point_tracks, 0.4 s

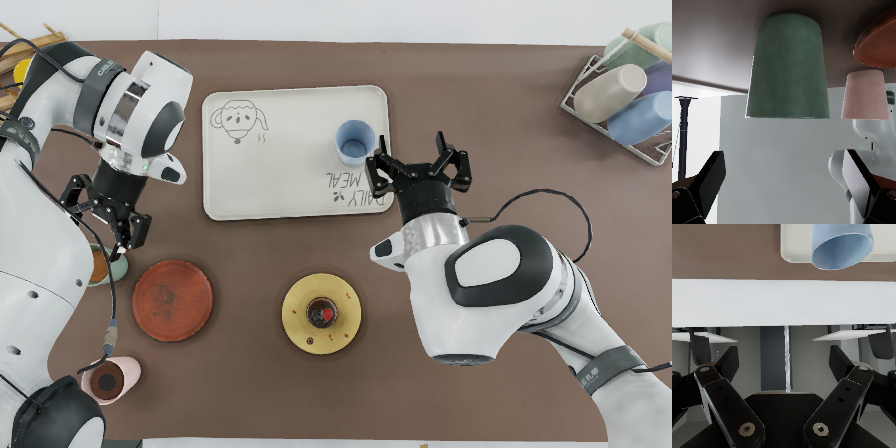R 115 -136 674, -8 -84 54, -100 7 -4, 87. L -420 40 744, -51 82 28, 84 54 -4, 88. Camera 862, 1 -12 -99
0: (424.5, 199.0, 0.609)
1: (443.7, 134.7, 0.676)
2: (375.6, 138.7, 0.671)
10: (116.5, 188.4, 0.711)
11: (116.7, 264.1, 0.742)
12: (65.4, 230.3, 0.747)

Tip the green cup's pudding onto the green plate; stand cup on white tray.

0: (477.3, 185.0, 0.532)
1: (490.6, 120.7, 0.609)
2: (414.8, 126.2, 0.605)
10: (124.7, 190.3, 0.735)
11: (117.7, 264.7, 0.755)
12: (69.7, 229.2, 0.763)
